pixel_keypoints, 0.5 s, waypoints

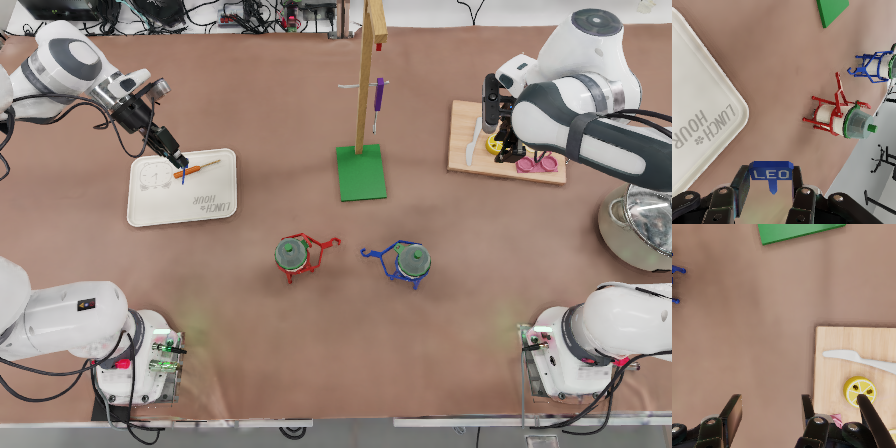R 372 -172 902, -1 34 94, 11 -93 34, 50. L -378 -150 967, 56 67 48, 61 5 -79, 35. Camera 1045, -1 -36 -93

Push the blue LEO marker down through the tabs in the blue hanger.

R694337489671404490670368489 L331367473371427489369425463
